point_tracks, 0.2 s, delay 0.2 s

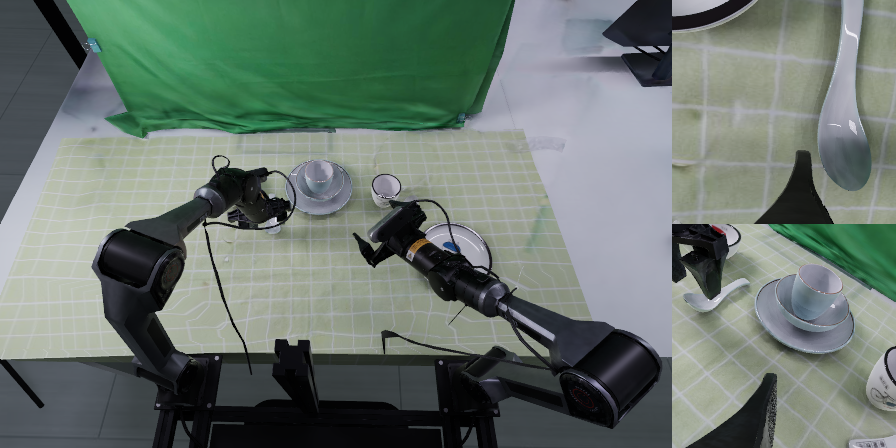R 86 -5 818, -50 -43 75, 74 -66 12, 98. L -163 -7 938, 11 32 94, 98 -19 -6, 60. Camera 880, 3 -48 -87
0: (413.5, 248.9, 0.728)
1: (355.9, 240.3, 0.811)
2: (396.7, 203.6, 0.825)
10: (253.1, 203.0, 0.825)
11: (284.8, 218.1, 0.936)
12: (252.7, 224.3, 0.940)

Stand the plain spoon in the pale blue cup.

0: (413.5, 248.9, 0.728)
1: (355.8, 240.4, 0.811)
2: (396.8, 203.5, 0.825)
10: (256.5, 210.8, 0.844)
11: (287.2, 224.3, 0.955)
12: (256.0, 230.0, 0.960)
